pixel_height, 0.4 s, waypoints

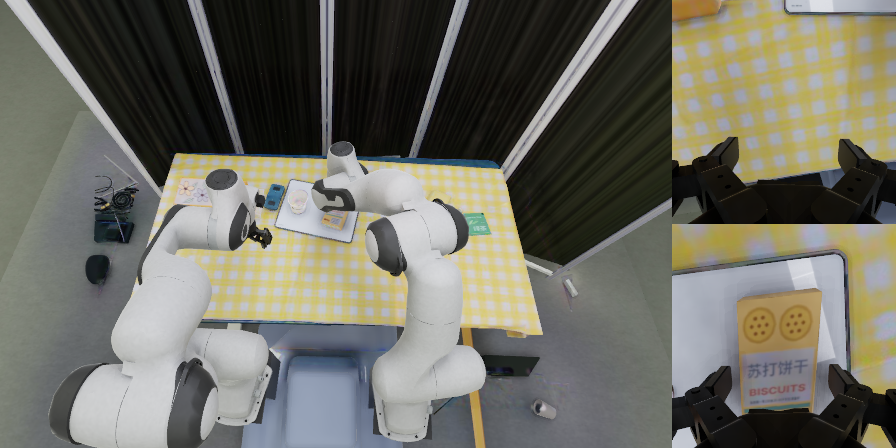R 30 1179 697, 0 100 0, 94 0 -33, 85. L -242 994 457, 0 100 0, 97 0 -22, 85. Camera 1232, 1 89 46, 100 -2 0

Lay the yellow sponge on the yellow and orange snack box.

R381200070500511500500 L250242238500500500501
